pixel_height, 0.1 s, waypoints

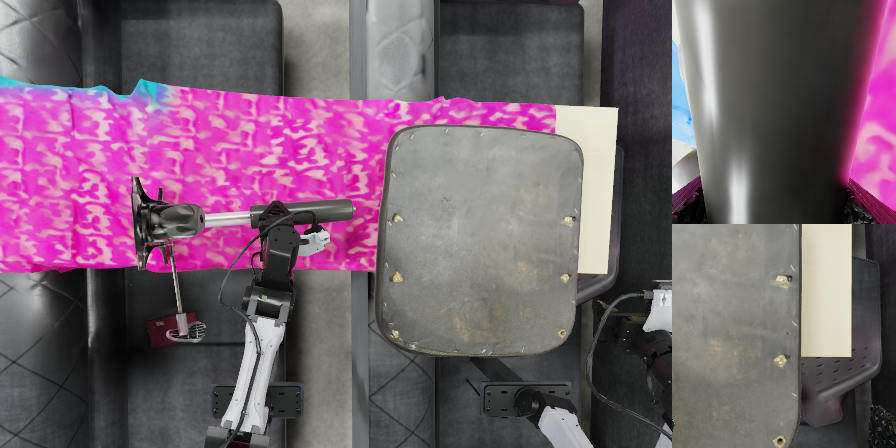R 535 911 -179, 0 89 46, 100 2 -4, 94. L -82 1111 -23, -6 76 64, 1 64 -76, 49. Camera 1211, 4 100 -4, 100 -4 0

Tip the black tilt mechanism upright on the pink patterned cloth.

L288204177518500480458
